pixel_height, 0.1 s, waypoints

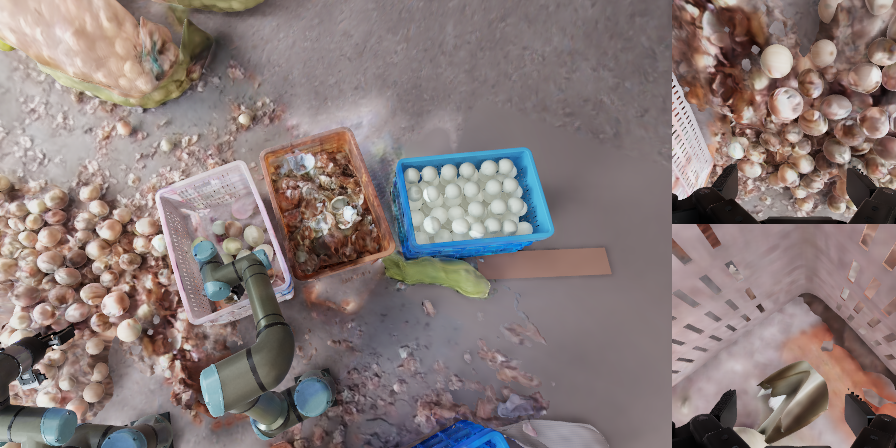R -405 1552 223, 5 95 -32, -95 14 26, 86. L -803 1192 65, -11 89 45, -97 1 -25, 88. Camera 1612, 1 95 31, 100 -1 0

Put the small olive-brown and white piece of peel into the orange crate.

R231297036499499499499
